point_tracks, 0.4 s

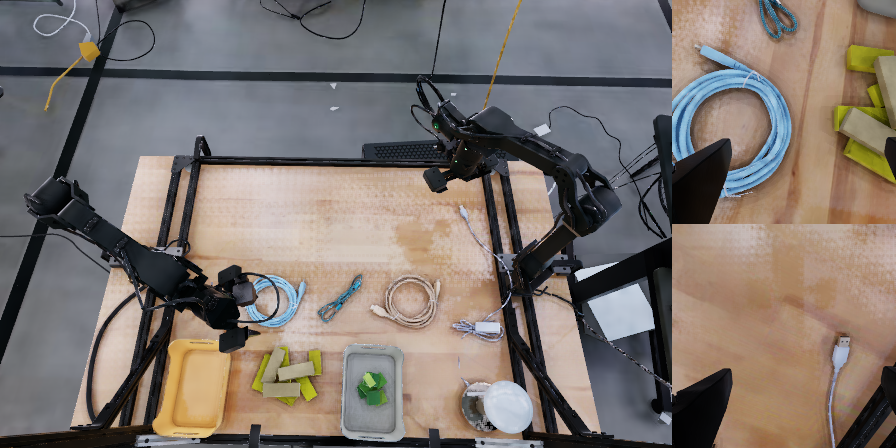R 299 -100 1041, 0 40 92, 91 -39 17, 80. L -182 203 910, 53 38 76, 18 82 -54, 80. Camera 1043, 1 -41 -91
0: (466.8, 159.2, 0.931)
1: (436.1, 192.2, 1.032)
2: (469.3, 177.7, 1.049)
10: (213.8, 302.2, 0.819)
11: (256.2, 336.4, 0.883)
12: (253.1, 294.4, 0.937)

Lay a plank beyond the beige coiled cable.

0: (466.8, 159.2, 0.931)
1: (436.0, 192.1, 1.032)
2: (469.3, 177.7, 1.049)
10: (211.0, 365.1, 0.755)
11: (254.6, 396.7, 0.824)
12: (256.2, 346.4, 0.870)
